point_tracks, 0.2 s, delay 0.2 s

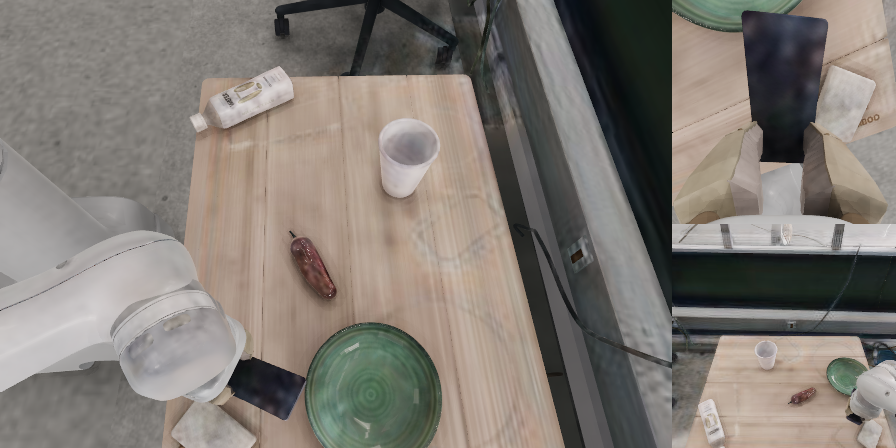R -140 199 579, -1 45 89, -36 83 -42, 52. Camera 712, 1 -45 -89
0: (209.2, 356.3, 0.471)
1: (243.9, 346.3, 0.594)
2: (219.2, 398.7, 0.564)

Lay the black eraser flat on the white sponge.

0: (155.2, 414.1, 0.478)
1: (194.9, 408.7, 0.591)
2: (179.6, 429.6, 0.579)
